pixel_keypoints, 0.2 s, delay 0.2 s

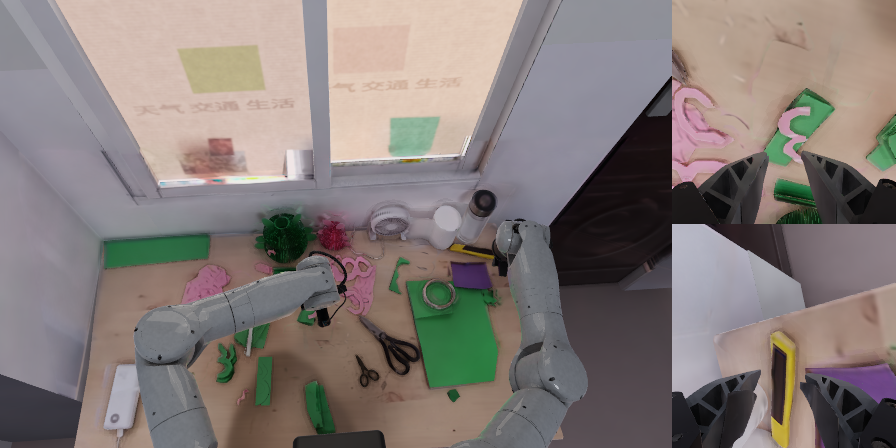R 448 77 1307, 11 18 98, -18 97 -16, 38. L -51 202 1225, -5 31 95, -96 24 -13, 26. Camera 1246, 0 -50 -87

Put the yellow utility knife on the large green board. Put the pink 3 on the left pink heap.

R664534534656525531652558530 L481608519474621518488616517
